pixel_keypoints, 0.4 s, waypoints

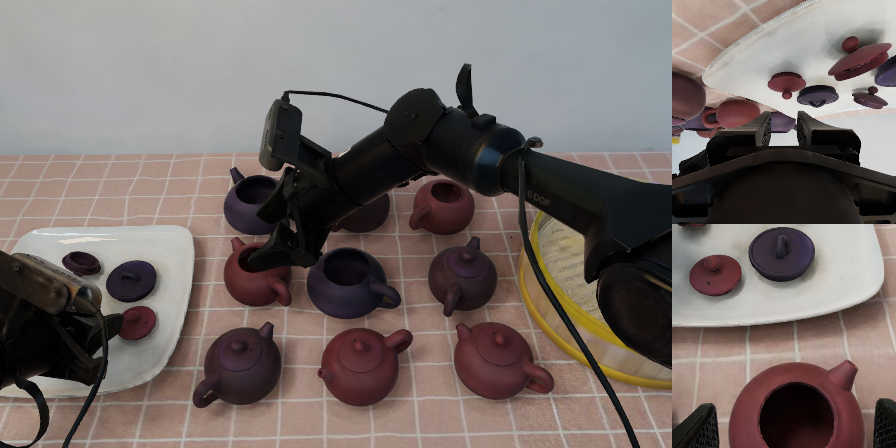R -79 14 621, -73 45 51, 3 -73 69, 63. L -244 99 578, 39 -11 91, -88 -34 34, 24. Camera 554, -1 -69 -73

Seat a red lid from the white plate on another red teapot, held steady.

R509441500425564497434478502 L197689589279627571305648575
